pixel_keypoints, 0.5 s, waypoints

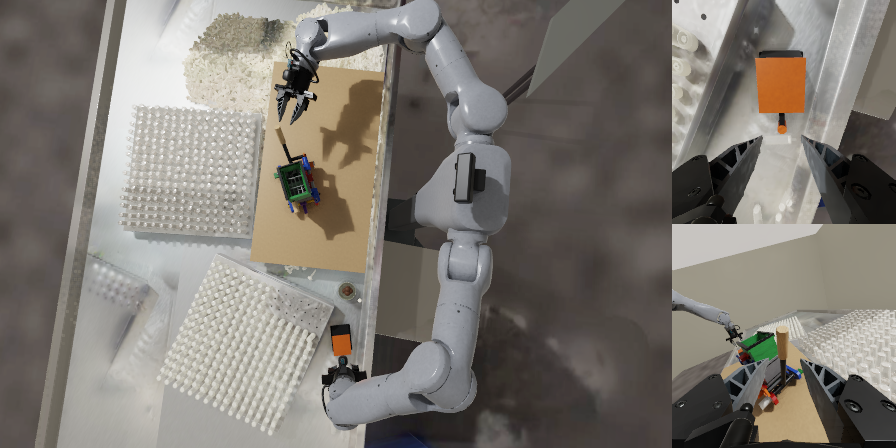R -152 -318 939, -35 93 9, -86 -36 35, 39. L 27 495 1058, 0 7 100, 100 -10 1, 47. Camera 1167, 0 -7 -100

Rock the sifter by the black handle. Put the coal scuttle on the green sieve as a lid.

R461304503457364501439356504 L509732533517708529500710529
